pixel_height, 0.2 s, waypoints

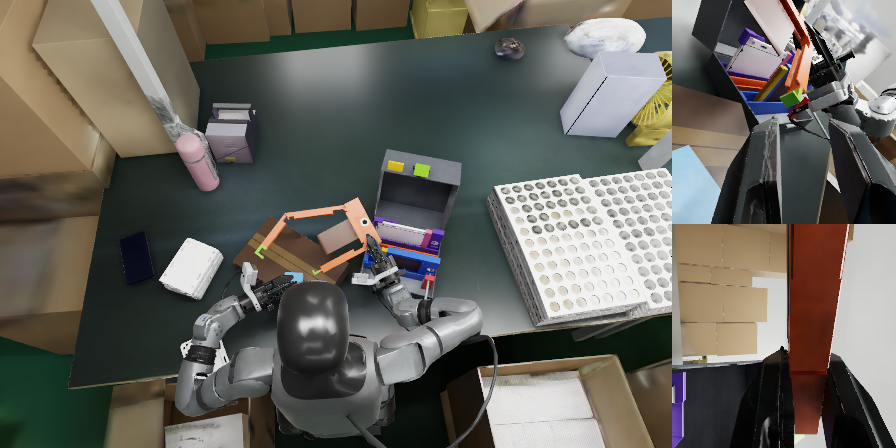R 62 920 455, -42 -32 85, -1 -93 -36, 14. L -131 937 348, 88 4 48, 40 -62 -68, 27. Camera 1120, -2 88 47, 100 2 0

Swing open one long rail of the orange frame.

R369238200501500500486 L292276192522505530499
